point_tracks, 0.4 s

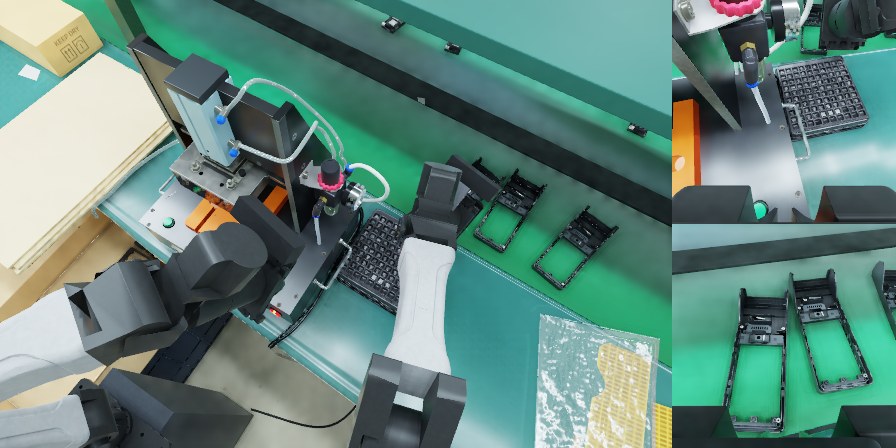R 216 6 783, 56 -16 81, 68 65 -34, 25. L -90 90 594, 48 -13 87, 72 63 -30, 12. Camera 745, 0 -44 -90
0: (422.8, 238.7, 0.686)
1: (437.8, 219.5, 0.791)
2: (455.8, 234.5, 0.775)
10: (215.3, 310.5, 0.489)
11: (282.3, 292.2, 0.589)
12: (268.0, 277.9, 0.599)

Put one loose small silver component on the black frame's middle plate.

0: (426.4, 235.9, 0.698)
1: (441.8, 216.1, 0.801)
2: (459.3, 231.0, 0.786)
10: (215.5, 310.5, 0.490)
11: (282.5, 292.1, 0.589)
12: (268.2, 277.8, 0.599)
